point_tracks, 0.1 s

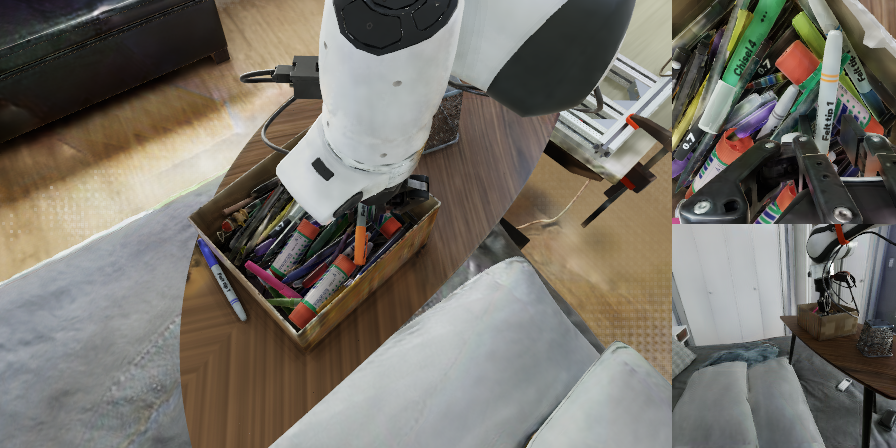R 35 -16 566, 1 32 95, 100 5 -2, 27. Camera 581, -1 -45 -89
0: (369.6, 169.7, 0.452)
1: (344.9, 210.5, 0.566)
2: (382.4, 212.2, 0.565)

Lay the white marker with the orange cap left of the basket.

0: (368.4, 172.5, 0.453)
1: (355.4, 212.9, 0.567)
2: (371.2, 213.5, 0.566)
